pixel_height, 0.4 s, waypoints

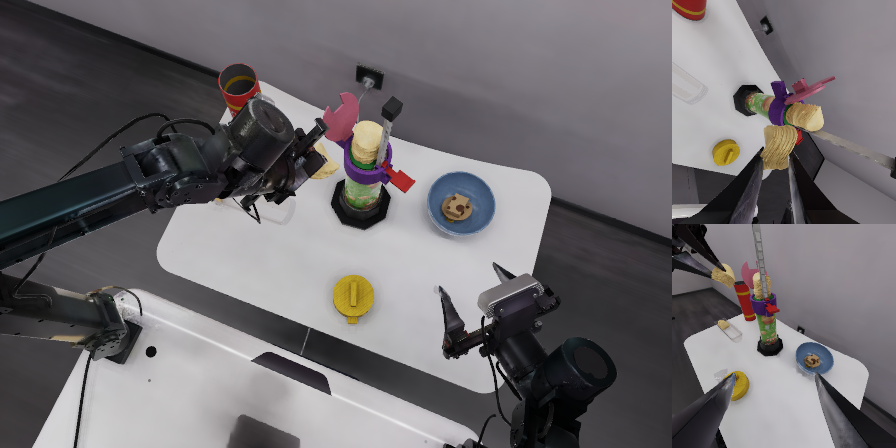R 196 670 122, -37 34 86, 92 0 39, 87. L -31 617 284, 52 75 41, 66 -66 36, 26. Camera 912, 0 95 30, 100 0 0

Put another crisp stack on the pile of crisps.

R471283242500500500501 L356127349510470473498
